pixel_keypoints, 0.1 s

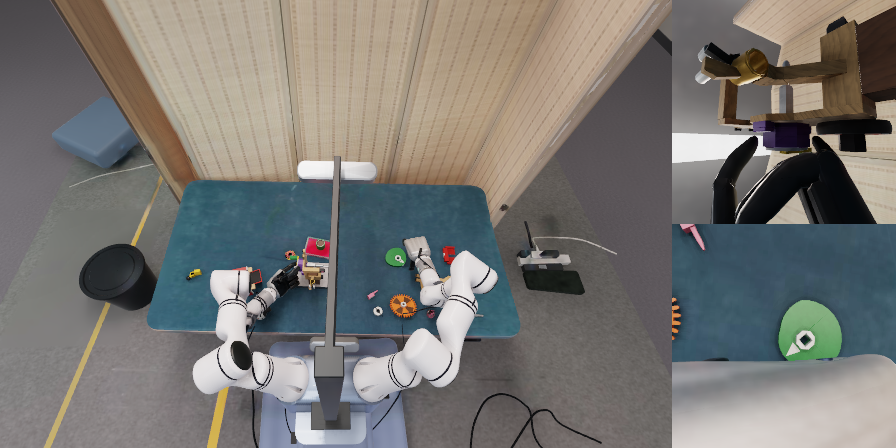R 285 130 1357, -35 44 83, -14 -90 42, 94, tips -32 71 141, -40 152 147, -35 73 84, -48 74 69, -61 80 56. L -138 157 1280, 49 -85 -18, 2 -20 98, 55, tips 31 84 124, 52 133 140, 44 73 82, 57 75 69, 70 80 55. Camera 1303, 1 -54 -84

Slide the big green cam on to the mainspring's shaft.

R582525528572567520564525529t500500500i500500500 L447603500463558505461570496t500501499i500500500
